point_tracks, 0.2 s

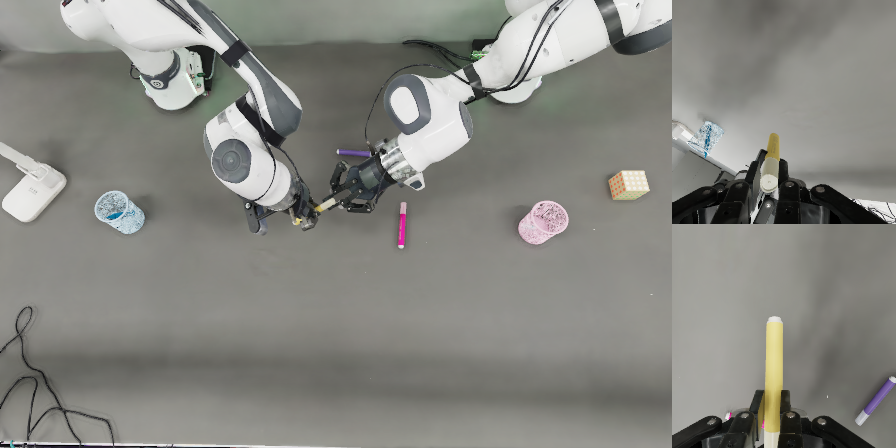R -51 -35 956, 33 18 93, -29 -92 28, 14. L -11 -51 938, -73 41 55, 54 83 10, 17. Camera 1057, -4 -34 -94
0: (292.8, 197.2, 0.845)
1: (316.4, 216.0, 0.951)
2: (312.4, 202.9, 0.961)
10: (371.1, 178.1, 0.872)
11: (335.4, 208.8, 0.940)
12: (326.9, 195.6, 0.936)

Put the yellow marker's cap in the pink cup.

0: (293.3, 196.6, 0.845)
1: (316.0, 212.4, 0.954)
2: (313.6, 204.7, 0.959)
10: (373.0, 177.2, 0.870)
11: (335.4, 205.2, 0.938)
12: (330.7, 198.0, 0.936)
